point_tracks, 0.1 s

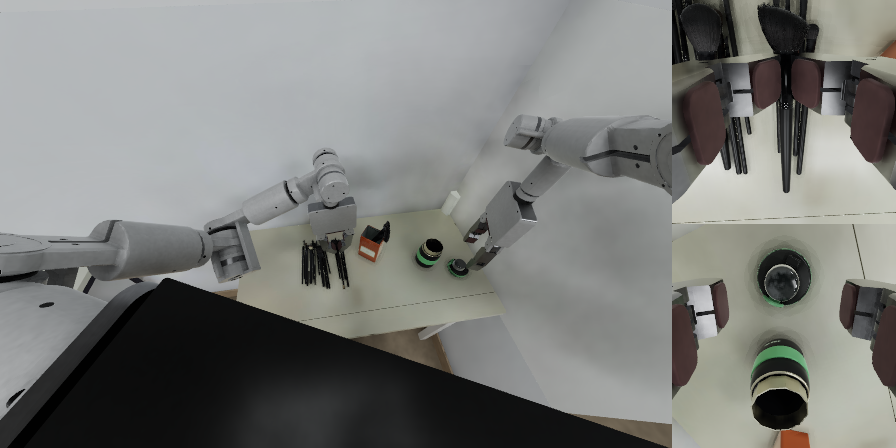R 492 105 796, 1 61 79, -29 76 -58, 101. L 5 106 906, 6 60 80, 99 -15 3, 15. Base. Head 18 53. Camera 833, -1 -60 -80
0: (488.8, 233.7, 0.701)
1: (469.7, 239.4, 0.831)
2: (472.0, 267.1, 0.761)
10: (335.3, 233.1, 0.810)
11: (341.4, 248.8, 0.906)
12: (332.9, 250.1, 0.905)
base: (0.000, 0.000, 0.000)
head: (0.312, 0.920)

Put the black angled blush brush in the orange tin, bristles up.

0: (488.9, 233.7, 0.701)
1: (469.8, 239.4, 0.831)
2: (472.1, 267.1, 0.761)
10: (335.8, 232.7, 0.808)
11: (341.6, 248.5, 0.905)
12: (333.2, 249.6, 0.904)
head: (0.311, 0.919)
